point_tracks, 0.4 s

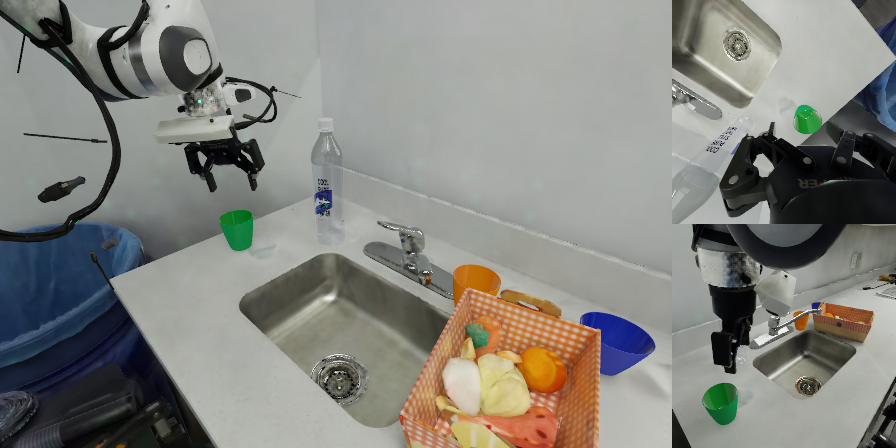R -214 -71 741, 11 82 56, -99 1 17, 88. Camera 614, -3 -87 -49
0: (217.2, 135.3, 0.674)
1: (258.6, 189.3, 0.732)
2: (210.7, 190.9, 0.751)

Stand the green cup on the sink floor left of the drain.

0: (220.6, 145.3, 0.727)
1: (255.8, 195.6, 0.793)
2: (208.8, 195.9, 0.798)
